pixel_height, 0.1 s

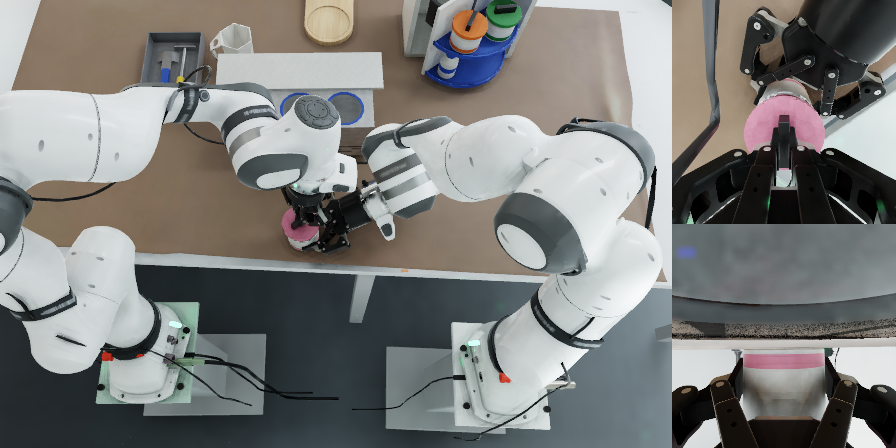R -67 1076 406, -87 41 -26, 28 -1 -96, 71. L -62 996 409, -12 99 -11, 68 0 -73, 10. Camera 1094, 1 93 37, 100 -1 0

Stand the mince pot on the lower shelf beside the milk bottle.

R301234017500500500460 L302220091500500500490
